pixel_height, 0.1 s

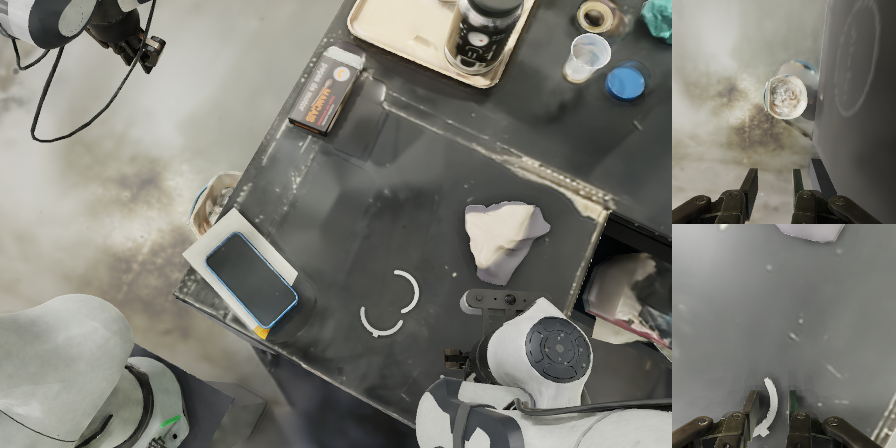R 226 1001 42, 0 100 0, 100 0 -5, 28. L -329 921 530, -1 100 0, 92 1 -38, 32. Camera 1009, 0 97 26, 100 0 0

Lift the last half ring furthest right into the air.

R478363008500500500498 L139062087500500500501
